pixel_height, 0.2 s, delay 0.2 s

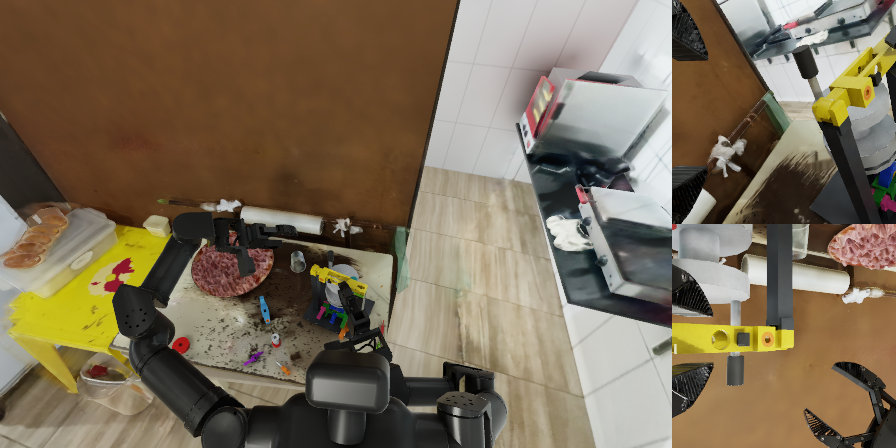R 36 924 566, -36 1 93, 0 -100 1, 39. L -148 843 716, 72 55 42, -64 77 10, 86. Camera 1207, 1 73 68, 100 -2 0

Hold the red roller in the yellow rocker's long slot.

R342289282500500500501 L274250310498494514501
